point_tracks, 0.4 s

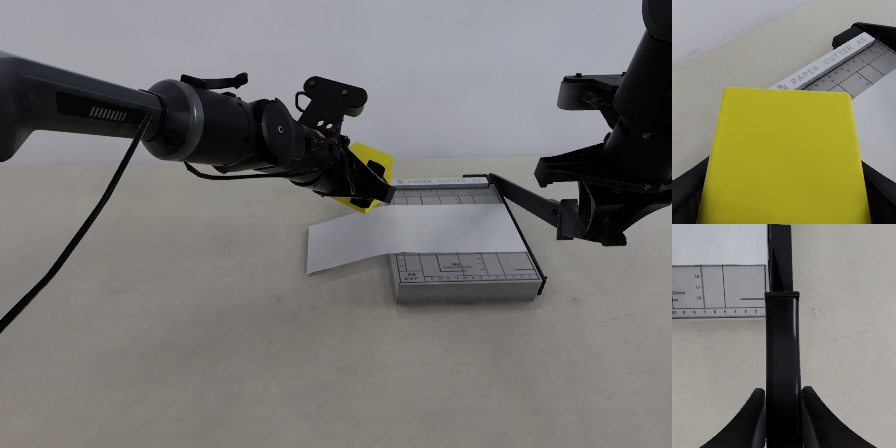R 266 -2 456, 2 68 73, 100 -2 0, 19. L 29 -62 602, 48 6 88, 79 40 -46, 61. Camera 454, -2 -77 -63
0: (659.6, 121.4, 0.368)
1: (580.3, 222.7, 0.456)
2: (618.8, 221.7, 0.456)
10: (310.3, 161.1, 0.497)
11: (383.5, 188.8, 0.583)
12: (334.2, 167.3, 0.620)

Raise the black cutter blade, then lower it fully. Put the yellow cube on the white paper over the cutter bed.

0: (666.7, 106.1, 0.362)
1: (592.5, 208.7, 0.452)
2: (612.5, 208.1, 0.452)
10: (391.1, 165.3, 0.506)
11: (452.5, 194.3, 0.584)
12: (430.1, 181.0, 0.608)
